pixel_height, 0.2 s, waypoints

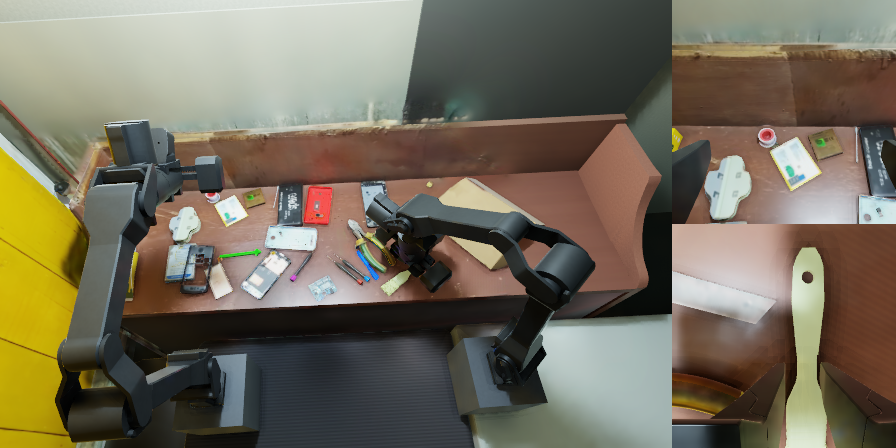R 164 822 390, 15 98 9, 62 -2 -79, 18. L -305 559 471, -6 62 78, 100 2 7, 86. Camera 854, -2 85 52, 100 2 0

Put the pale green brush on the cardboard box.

R412266029500500500509
